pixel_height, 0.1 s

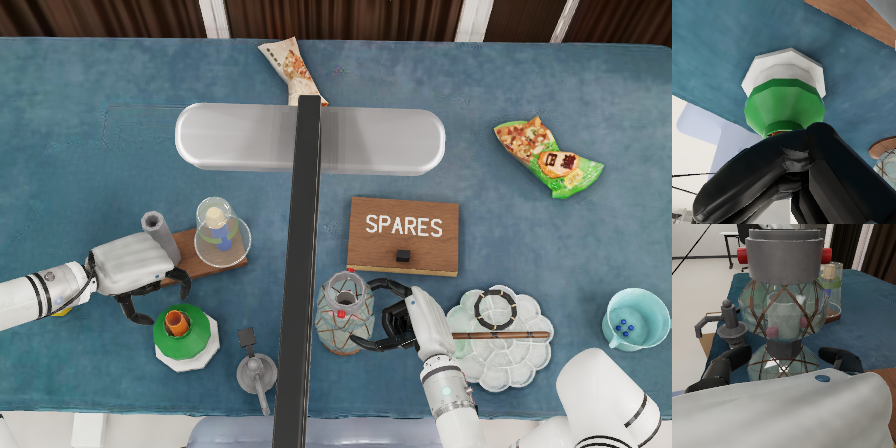R 37 1108 356, -94 26 20, 20 -1 98, 69, tips -1 87 133, -12 146 148, -18 70 92, -34 75 80, -51 77 69. L -252 1092 363, 32 87 -38, 77 0 64, 51, tips 0 91 126, 16 135 147, 20 69 88, 37 74 78, 53 77 69. Camera 1209, 0 91 42, 100 0 0

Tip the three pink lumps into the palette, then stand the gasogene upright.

R354314098500500500497t500500500i500500500 L165308116500500500506t500500500i500499500
